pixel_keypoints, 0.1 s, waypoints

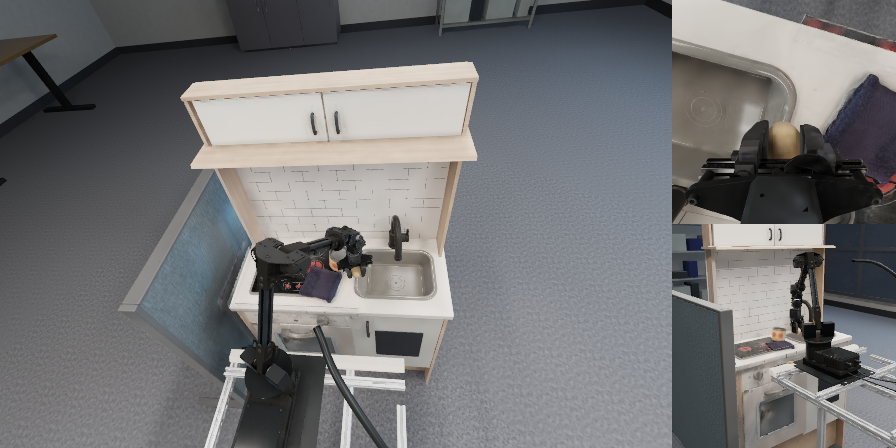R 58 138 917, 12 68 72, -98 20 -2, 29. Camera 829, -12 -67 -73

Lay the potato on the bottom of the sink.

R525526499533566495523564505
